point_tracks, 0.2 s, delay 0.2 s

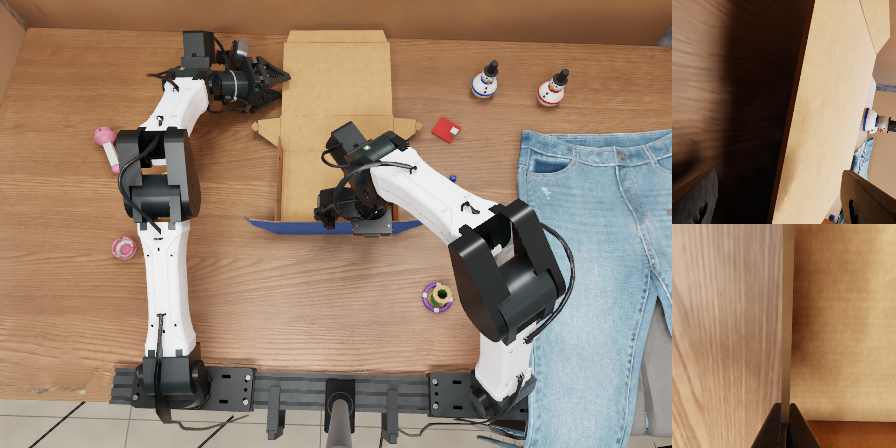R 60 -2 899, 0 35 94, 0 -94 35, 2. L -115 -287 1020, 81 -16 56, 46 -43 -78, 56. Camera 910, 0 -33 -94
0: (372.9, 196.6, 0.786)
1: (368.7, 228.6, 0.895)
2: (368.4, 217.1, 0.903)
10: (226.6, 86.1, 0.953)
11: (287.6, 74.0, 0.991)
12: (274.1, 97.7, 1.050)

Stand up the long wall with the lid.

0: (371.2, 198.6, 0.796)
1: (367.8, 231.0, 0.903)
2: (367.3, 221.0, 0.911)
10: (245.5, 85.7, 0.955)
11: (304.7, 73.6, 0.997)
12: (289.7, 97.5, 1.054)
